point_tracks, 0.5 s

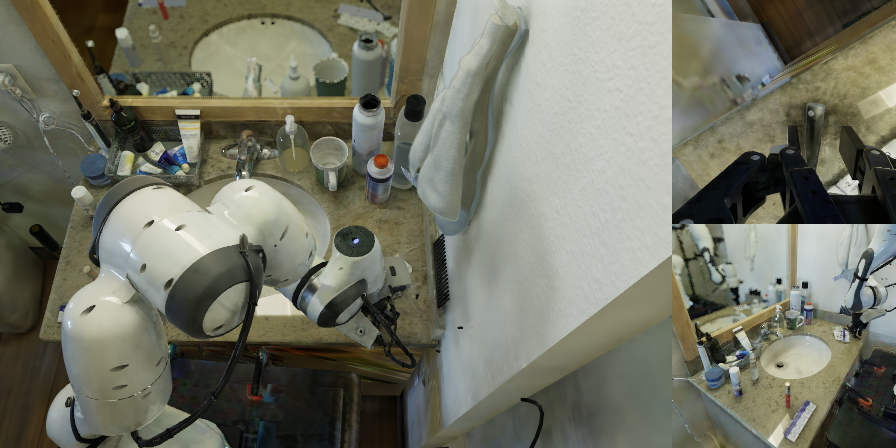R 81 210 1197, 15 54 83, -81 -41 41, 34. Camera 1186, -1 -46 -89
0: (367.2, 296.0, 1.098)
1: (383.1, 325.3, 1.186)
2: (362.4, 313.4, 1.209)

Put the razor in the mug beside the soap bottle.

0: (368.6, 297.2, 1.104)
1: (384.5, 326.5, 1.192)
2: (363.6, 314.7, 1.215)
